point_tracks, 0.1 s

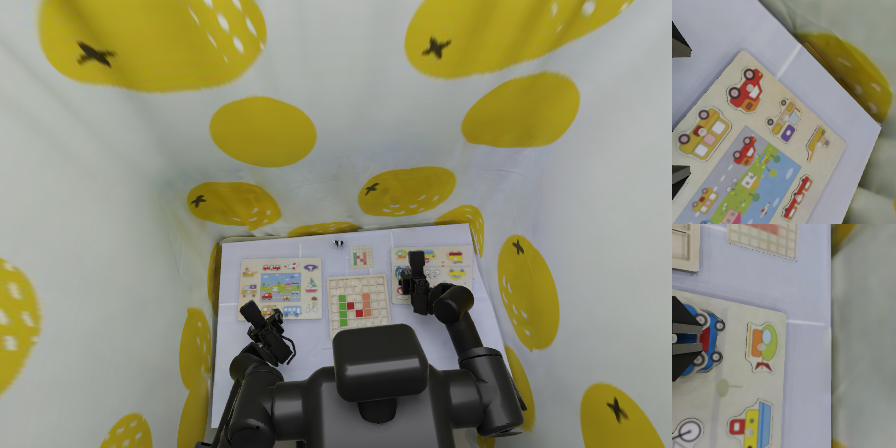R 253 180 1216, -3 -18 98, 100 -7 2, 7. L -240 321 1130, -34 -6 94, 78 -58 24, 79. Camera 1249, -2 -41 -91
0: (415.3, 286.3, 1.098)
1: (402.9, 274.5, 1.216)
2: (410.4, 273.9, 1.216)
10: (269.6, 333.7, 1.018)
11: (276.1, 310.9, 1.142)
12: (251.4, 330.2, 1.118)

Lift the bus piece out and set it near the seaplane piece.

0: (418.2, 301.7, 1.077)
1: (406.2, 288.0, 1.195)
2: (412.3, 287.6, 1.195)
10: (269.6, 333.6, 1.018)
11: (276.3, 310.8, 1.142)
12: (251.3, 330.3, 1.118)
